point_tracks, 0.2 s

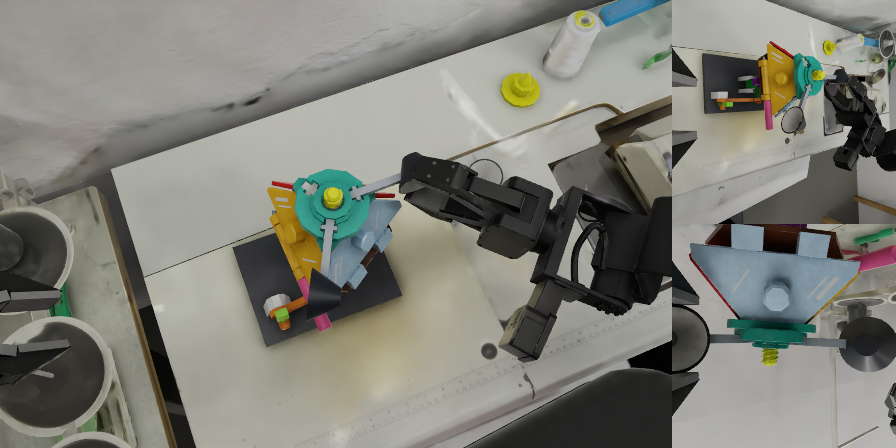R 88 -42 613, -92 -38 10, 1 -29 -96, 51. L -228 79 466, 67 4 74, 31 89 -33, 34. Camera 799, 0 -35 -94
0: (534.6, 228.1, 0.601)
1: (417.5, 194.5, 0.647)
2: (428.2, 169.6, 0.579)
10: (-155.7, 342.2, 0.377)
11: (47.4, 359.4, 0.457)
12: (36.8, 293.0, 0.475)

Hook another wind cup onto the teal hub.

0: (533.3, 242.2, 0.597)
1: (420.6, 196.2, 0.626)
2: (425.2, 185.6, 0.597)
10: (-155.7, 342.4, 0.377)
11: (47.6, 360.2, 0.457)
12: (36.7, 292.4, 0.475)
